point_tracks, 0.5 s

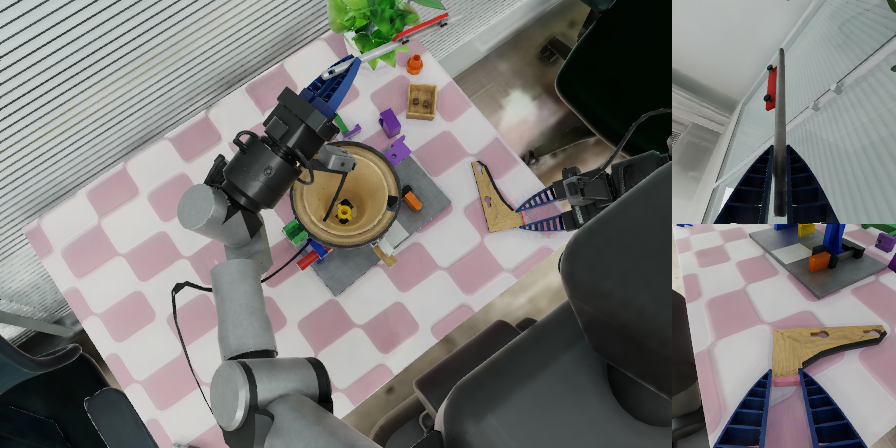R 341 -11 1149, -82 29 49, -18 -95 25, 26. L 17 -218 870, 63 -77 -8, -45 -46 77, 12. Camera 1120, 0 -25 -97
0: (593.8, 197.7, 1.090)
1: (529.0, 230.2, 1.144)
2: (522.5, 206.2, 1.155)
10: (293.3, 132.5, 0.881)
11: (343.2, 60.6, 0.883)
12: (354.1, 66.8, 0.858)

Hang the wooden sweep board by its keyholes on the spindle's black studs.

0: (597.2, 193.5, 1.073)
1: (529.9, 220.8, 1.130)
2: (526.9, 210.2, 1.136)
10: (293.2, 132.5, 0.881)
11: (345.1, 61.8, 0.878)
12: (352.0, 65.6, 0.863)
